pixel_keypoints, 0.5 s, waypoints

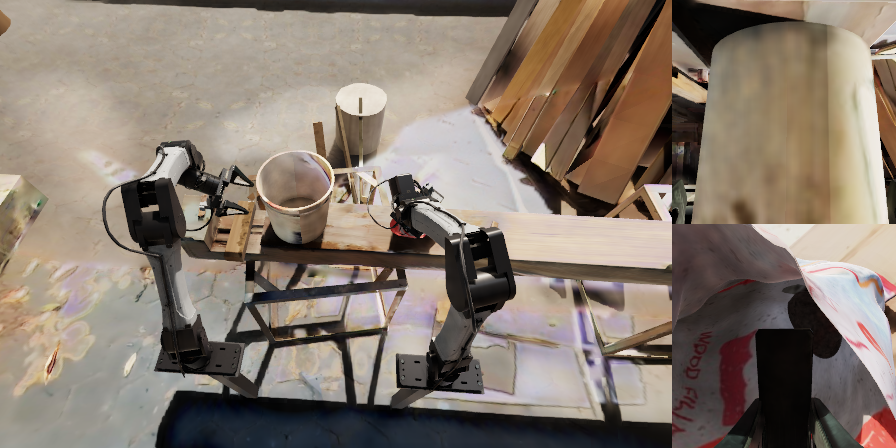R 231 -12 1012, 31 5 95, 72 63 -27, 23. L -263 -77 1002, 84 31 44, 3 -84 54, 98. Camera 925, 1 -54 -84

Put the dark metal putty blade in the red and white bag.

R573491500571486501584503498 L370439500414436502408488498
